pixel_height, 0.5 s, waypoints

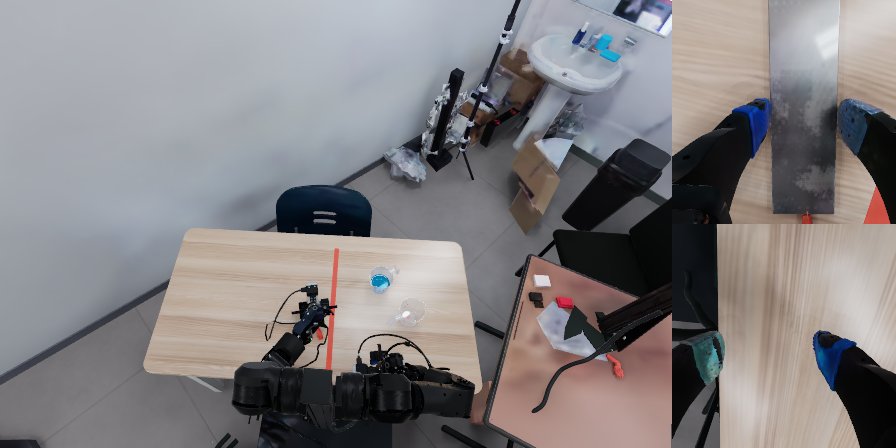R 140 1321 235, -22 97 6, -8 -8 99, 56. L -76 1343 486, -9 86 50, 99 1 16, 43. Camera 1354, 1 84 54, 100 -1 0

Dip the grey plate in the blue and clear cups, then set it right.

R374374033500500500501 L314305012500500500520
